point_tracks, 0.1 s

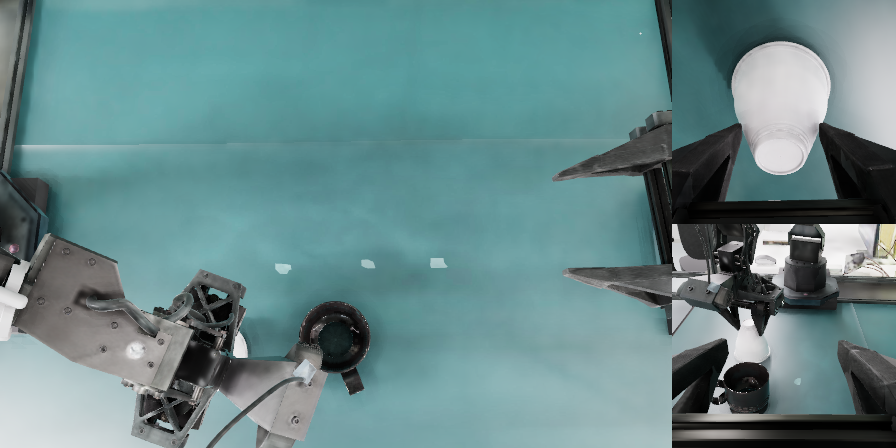R 183 -2 440, -100 7 4, -6 -97 25, 68. L -134 137 604, -5 23 97, -33 91 -23, 48. Camera 690, -1 -26 -97
0: (742.1, 210.2, 0.435)
1: (588.7, 279.9, 0.429)
2: (569.5, 166.8, 0.451)
10: (182.6, 354.6, 0.487)
11: (193.9, 388.2, 0.596)
12: (218.7, 325.0, 0.612)

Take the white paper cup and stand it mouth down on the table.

0: (742.1, 209.8, 0.435)
1: (589.0, 280.3, 0.429)
2: (569.3, 166.4, 0.451)
10: (183.4, 354.4, 0.487)
11: (191.7, 395.3, 0.594)
12: (221.9, 318.2, 0.613)
